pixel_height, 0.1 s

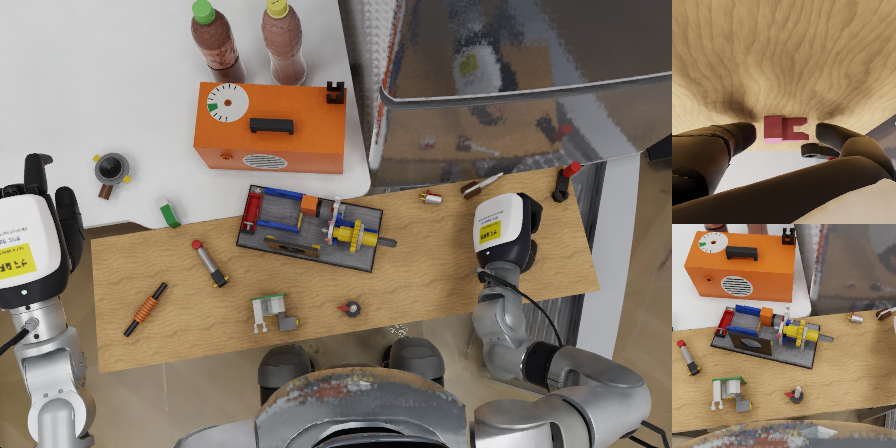R 325 873 183, 60 77 22, -30 -3 95, 53, tips -18 89 193, -20 156 200, -18 100 111, -38 101 107, -57 106 101. L -343 603 187, -4 59 81, -13 -81 58, 34, tips 10 98 191, 12 147 197, 12 102 112, 31 108 109, 49 113 101. Camera 891, 0 98 21, 100 0 0

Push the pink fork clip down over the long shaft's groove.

R521228014500500500508t500501500i500500500m500500500r500500500l500500500 L055178289500500500506t500500500i500499500
